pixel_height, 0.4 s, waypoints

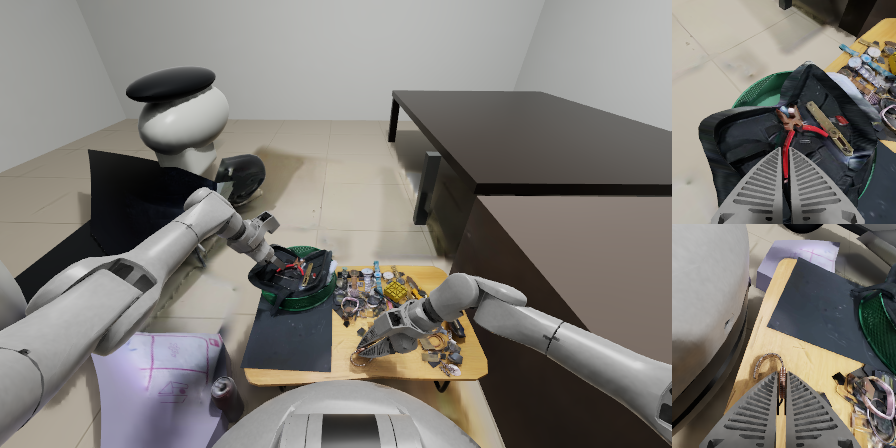R 79 707 397, -57 82 8, -25 -27 93, 8. L -178 642 653, 33 87 36, 73 0 -68, 7. Base. Camera 738, 0 58 81, 100 -1 0

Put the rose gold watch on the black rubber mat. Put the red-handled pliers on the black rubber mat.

R356337061500513499492 L275261146500501500493 B500500498
